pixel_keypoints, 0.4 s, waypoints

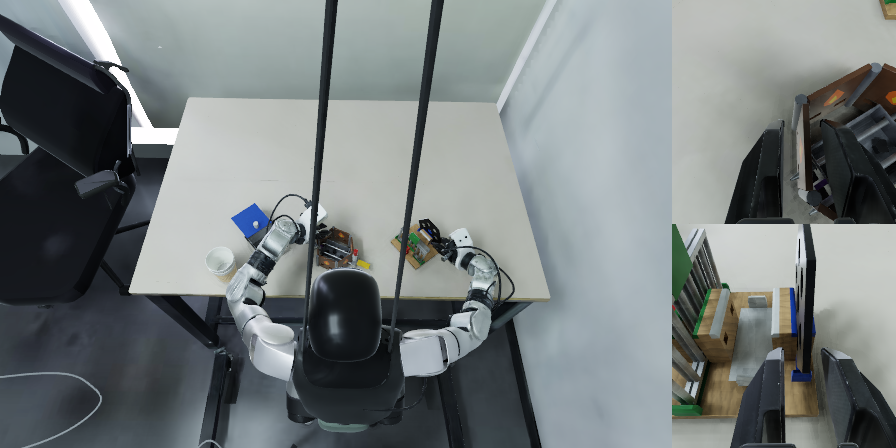R 294 55 1117, -54 -42 73, 81 -49 31, 19. L -26 16 1093, 63 -4 78, 57 71 -42, 20. Camera 1019, 2 -51 -86

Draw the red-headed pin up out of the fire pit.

R643557438600533437612518441 L461513502493513506489506498
